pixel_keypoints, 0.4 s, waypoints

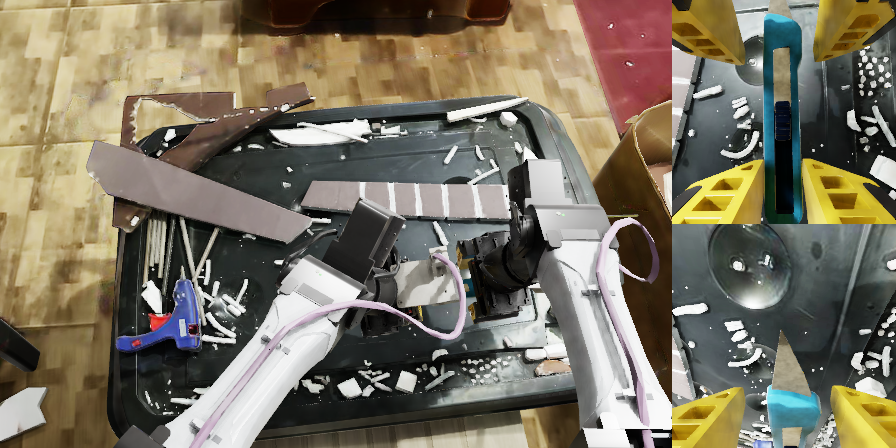R 184 84 815, -25 31 92, 17 95 -27, 52. L 99 96 799, 55 15 82, 16 94 -29, 23. Camera 866, -2 -44 -90

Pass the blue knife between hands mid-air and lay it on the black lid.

R681559500630562498640624502 L528598500576626501570588499
